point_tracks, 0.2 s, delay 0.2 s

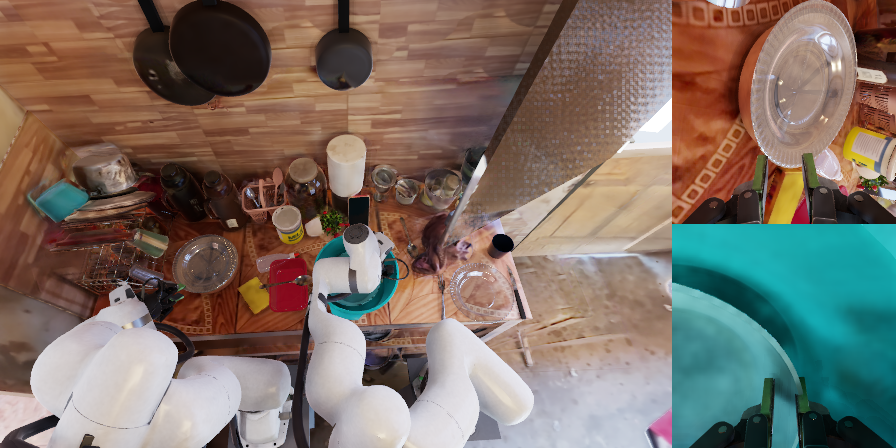R 143 189 1200, 26 48 84, 96 -9 -25, 20. L -508 219 1129, 28 -19 94, 26 -93 -26, 32. Camera 1210, -2 -49 -87
0: (371.3, 265.5, 1.099)
1: (371.7, 279.0, 1.205)
2: (383.2, 278.5, 1.195)
10: (150.5, 306.7, 1.016)
11: (180.6, 284.5, 1.122)
12: (178.3, 298.5, 1.136)

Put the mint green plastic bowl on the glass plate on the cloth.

0: (384.0, 256.5, 1.027)
1: (379.5, 271.6, 1.133)
2: (385.7, 271.8, 1.130)
10: (150.5, 306.8, 1.016)
11: (180.6, 284.5, 1.122)
12: (178.2, 298.6, 1.136)
